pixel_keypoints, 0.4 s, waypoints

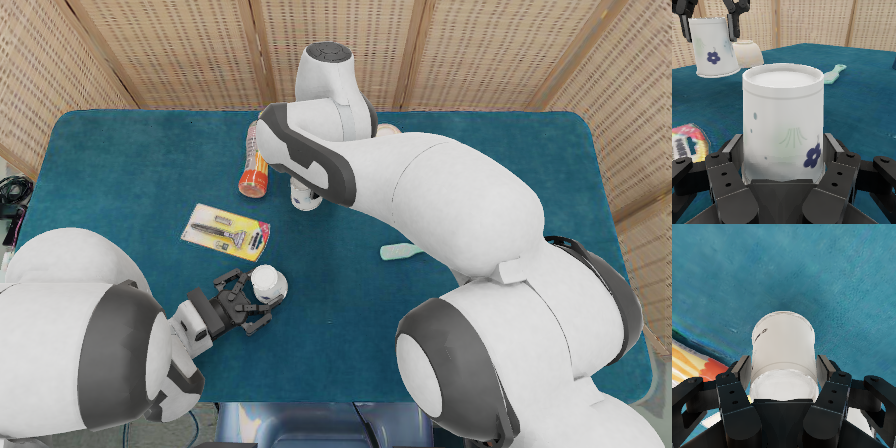R -66 -90 877, -17 51 84, 62 72 -32, 59. L -146 132 868, 76 -44 48, 61 73 -30, 67. Camera 889, 0 -37 -93

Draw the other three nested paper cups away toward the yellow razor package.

R477397552459428547482466548 L381639500445622497418566503
